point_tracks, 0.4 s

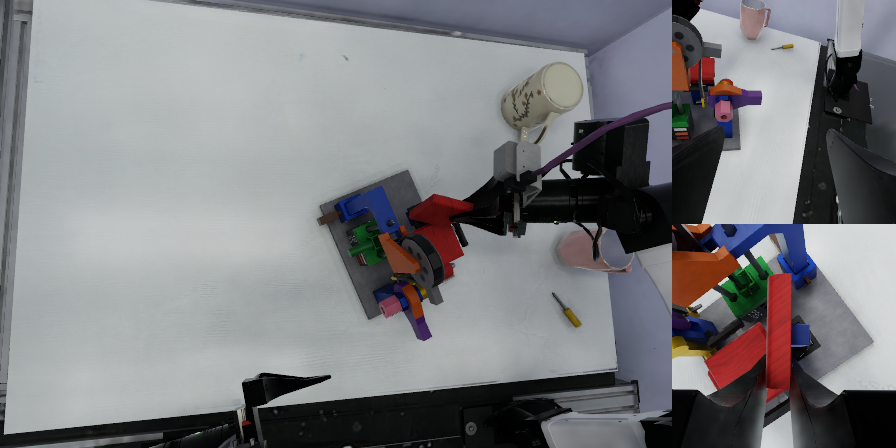R 185 -17 592, -92 0 39, 14 -94 32, 14. L -7 204 412, 96 -20 20, 25 94 -25, 76. Camera 700, 23 -12 -97
0: (549.1, 211.7, 0.544)
1: (458.4, 223.2, 0.586)
2: (459.3, 202.4, 0.597)
10: (212.0, 455.7, 0.387)
11: (340.7, 469.0, 0.400)
12: (318.1, 371.5, 0.424)

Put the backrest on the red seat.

0: (548.6, 211.7, 0.544)
1: (457.8, 227.7, 0.584)
2: (458.9, 198.3, 0.599)
10: (212.1, 455.8, 0.387)
11: (340.7, 469.0, 0.400)
12: (318.1, 371.6, 0.424)
